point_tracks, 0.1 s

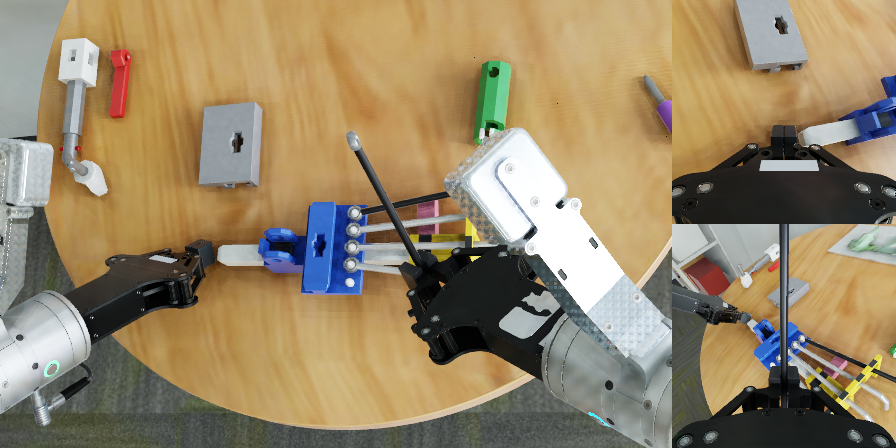R 57 32 638, -54 -27 80, 72 -63 28, 4. L -111 25 794, 61 -35 71, 78 12 -61, 0. Camera 715, -29 -29 -91
0: (557.4, 339.4, 0.542)
1: (411.1, 285.1, 0.634)
2: (437.1, 261.1, 0.641)
10: (82.7, 316.6, 0.708)
11: (208.5, 256.3, 0.788)
12: (191.3, 252.9, 0.800)

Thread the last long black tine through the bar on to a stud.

0: (570.2, 358.2, 0.535)
1: (433.3, 287.8, 0.630)
2: (454.7, 266.1, 0.633)
10: (83.1, 317.8, 0.710)
11: (208.1, 257.3, 0.790)
12: (190.9, 253.9, 0.802)
